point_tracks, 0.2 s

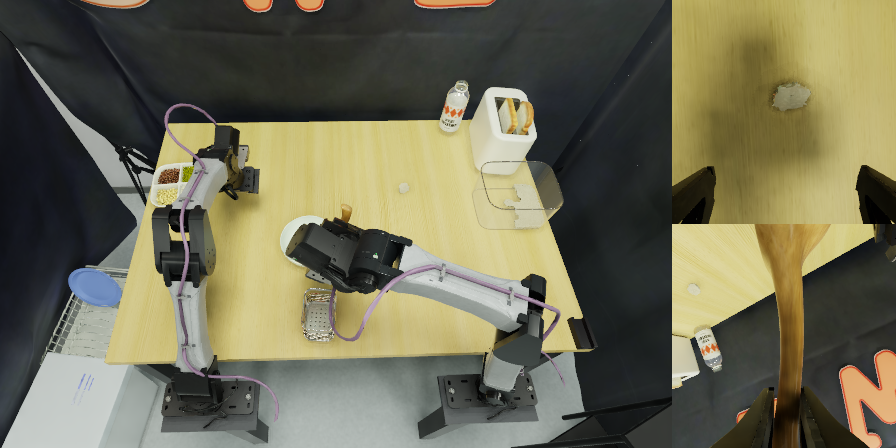R 7 4 799, -7 -41 91, -89 -39 -25, 12. L -267 -108 1141, -1 13 99, 100 3 0, 71. Camera 1002, 1 -53 -85
0: (344.8, 255.4, 0.690)
1: (346.7, 229.0, 0.803)
2: (332.0, 222.6, 0.795)
10: (230.3, 175.0, 1.022)
11: (257.3, 186.0, 1.141)
12: (224.8, 185.0, 1.141)

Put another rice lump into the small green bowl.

0: (330.3, 286.9, 0.686)
1: (336.7, 252.0, 0.794)
2: (326.6, 250.4, 0.793)
10: (230.5, 172.6, 1.017)
11: (258.1, 182.7, 1.136)
12: (225.4, 181.7, 1.137)
